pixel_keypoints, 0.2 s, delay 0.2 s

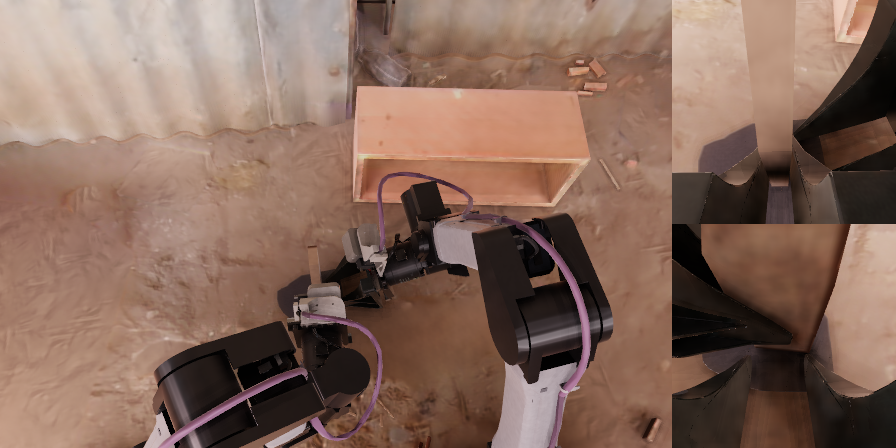R -2 105 886, -94 30 15, -21 -88 42, 40. L -27 103 866, -9 -84 53, 100 -10 2, 13. Camera 864, 1 -43 -90

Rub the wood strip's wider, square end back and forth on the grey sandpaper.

R577577511511636524504589524 L487737492487621495474623495
